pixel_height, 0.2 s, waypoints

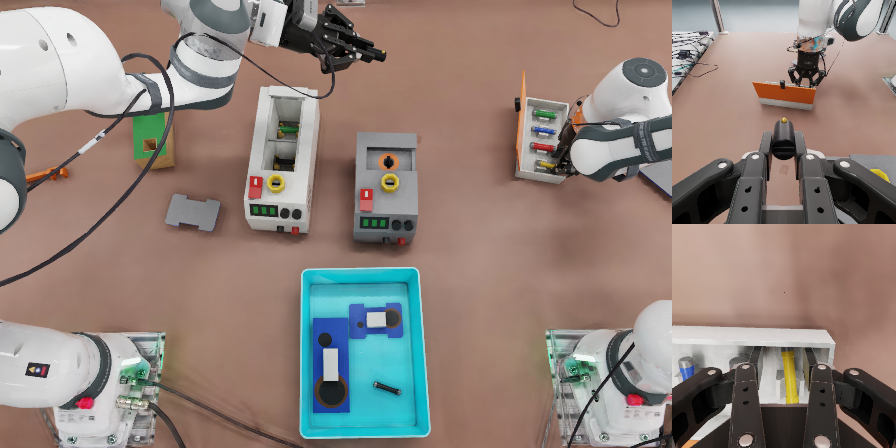R 505 1023 497, 0 100 1, -17 1 -99, 37. L 44 729 583, 89 45 -1, -1 0 -100, 20. Camera 1054, -1 95 32, 100 1 0

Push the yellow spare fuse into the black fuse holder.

R562159061499500500499 L366052324501500500481
